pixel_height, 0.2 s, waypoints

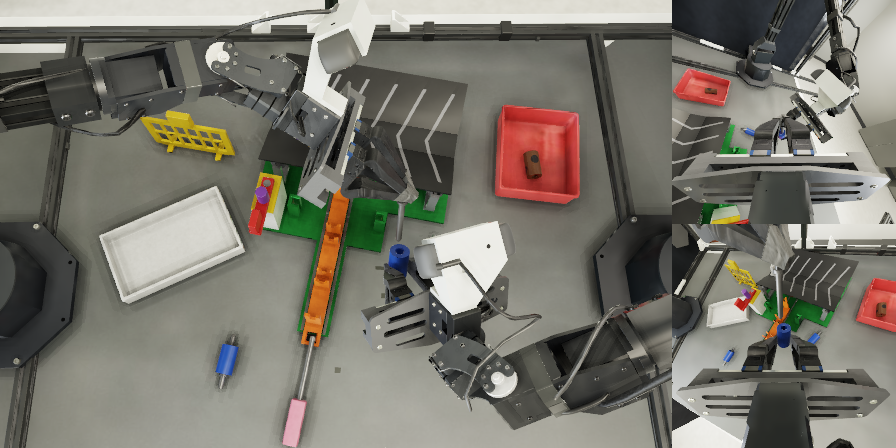R 70 612 138, -34 68 65, 94 17 30, 21. L 65 513 199, 83 40 -40, -17 -49 -85, 4. Camera 780, 0 95 30, 100 0 0

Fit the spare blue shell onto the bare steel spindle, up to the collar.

R400270171500500501480 L405197255498500501496
